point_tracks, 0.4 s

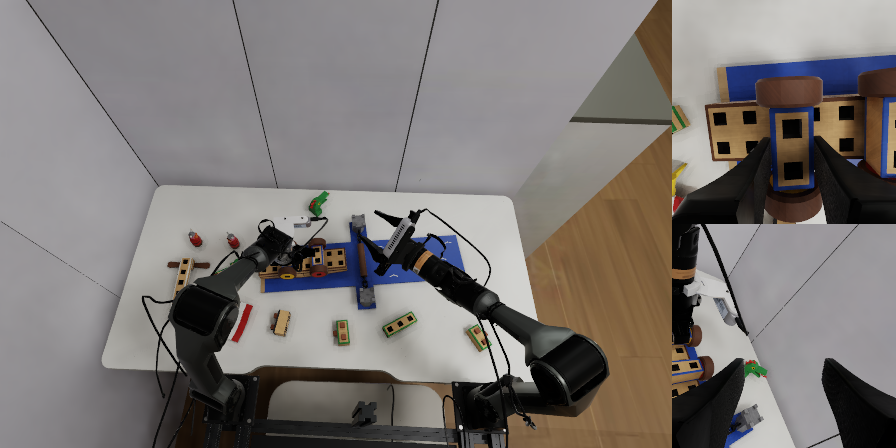R 85 7 898, -71 -53 47, 47 -85 -26, 63. L -137 96 1083, 0 25 97, 100 -4 1, 32. Camera 1089, 0 -48 -88
0: (414.0, 256.4, 0.842)
1: (364.1, 241.9, 0.909)
2: (381.5, 211.7, 0.888)
10: (281.4, 250.3, 0.967)
11: (296.5, 257.8, 1.083)
12: (278.0, 258.5, 1.082)

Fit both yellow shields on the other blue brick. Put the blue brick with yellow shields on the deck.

0: (414.0, 256.4, 0.842)
1: (364.0, 241.9, 0.909)
2: (381.5, 211.7, 0.888)
10: (266.1, 252.8, 0.974)
11: (288.0, 258.3, 1.085)
12: (275.5, 260.1, 1.091)
